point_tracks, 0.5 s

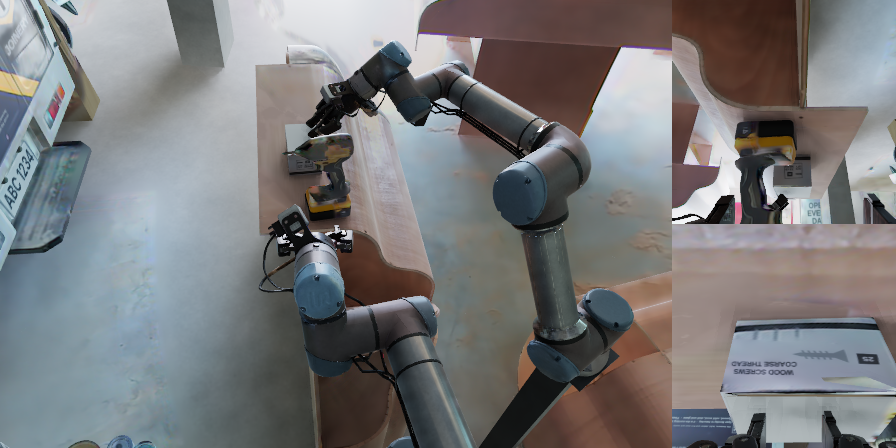R -66 -261 1406, -72 51 47, 11 76 -64, 42. L -46 15 1071, -7 -30 95, -100 5 -6, 88. Camera 1272, 1 -64 -77
0: (343.9, 101.6, 1.350)
1: (311.0, 121.7, 1.426)
2: (312.9, 136.1, 1.386)
10: (315.6, 251.3, 0.957)
11: (288.0, 232.3, 1.068)
12: (339.5, 229.7, 1.074)

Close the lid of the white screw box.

0: (349.2, 88.0, 1.319)
1: (314.7, 104.9, 1.408)
2: (318.1, 128.5, 1.342)
